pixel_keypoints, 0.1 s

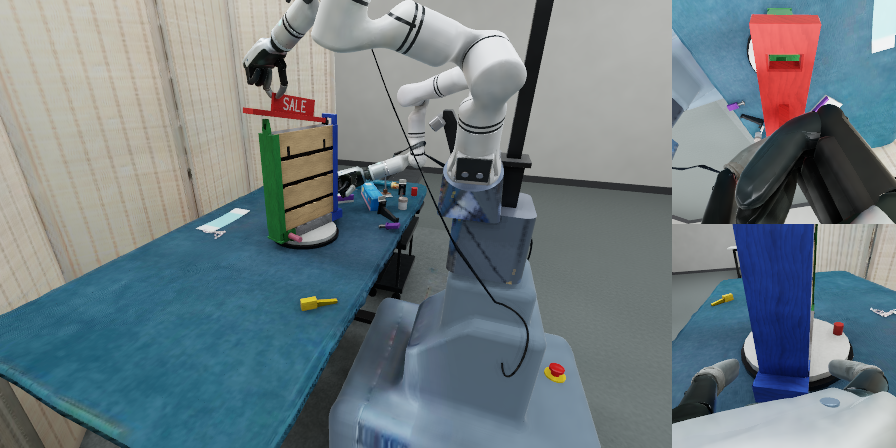R 1 -111 1218, -48 57 -66, -86 -15 49, 80, tips -5 77 140, -13 144 153, -15 87 76, -34 79 72, -51 80 66. L -157 -331 912, 22 75 63, -75 -29 60, 9, tips 0 96 115, 21 111 146, 21 87 84, 37 78 73, 54 80 67. Camera 486, -1 -92 -40

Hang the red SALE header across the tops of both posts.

R516429500514455498488451502t500500500i500499500 L426240503439312499444313505t500500500i500500500r500500500
